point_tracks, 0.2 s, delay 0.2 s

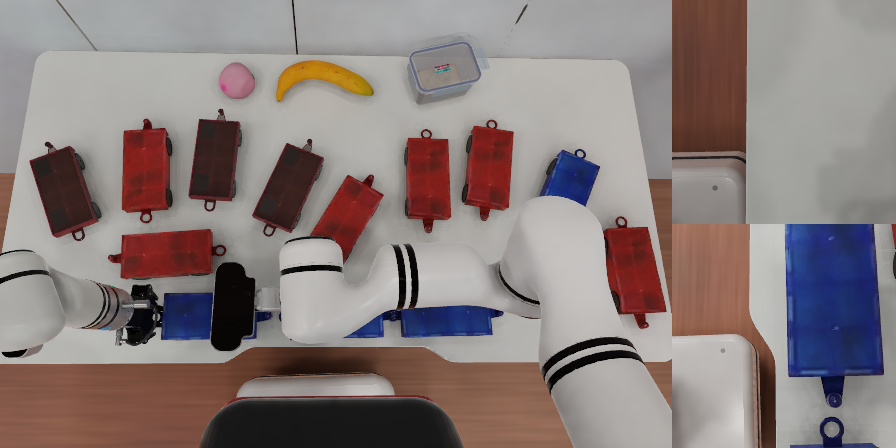R -59 133 743, -12 25 96, -1 -97 26, 34. L -292 150 784, 5 26 97, -2 -97 26, 21. Camera 858, 3 -26 -97
0: (301.5, 303.7, 0.628)
1: (297.5, 329.5, 0.736)
2: (297.9, 293.5, 0.750)
10: (118.9, 310.5, 0.668)
11: (155.6, 303.9, 0.789)
12: (153.6, 329.8, 0.779)

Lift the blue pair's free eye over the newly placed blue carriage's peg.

0: (283.4, 309.7, 0.679)
1: (281.9, 333.5, 0.787)
2: (282.3, 299.4, 0.801)
10: (125.7, 311.8, 0.684)
11: (160.4, 311.5, 0.802)
12: (159.5, 323.8, 0.797)
